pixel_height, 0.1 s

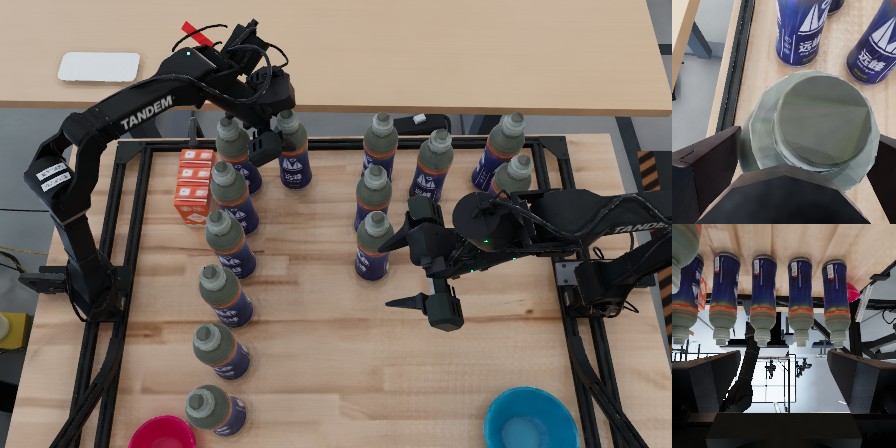R 68 730 258, -82 57 -8, 10 0 -100, 79. L -100 826 575, 58 81 5, 10 0 -100, 63. Camera 1018, -1 91 42, 100 1 0

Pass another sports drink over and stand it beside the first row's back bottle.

R390272263498520496501 L289133192500500500460
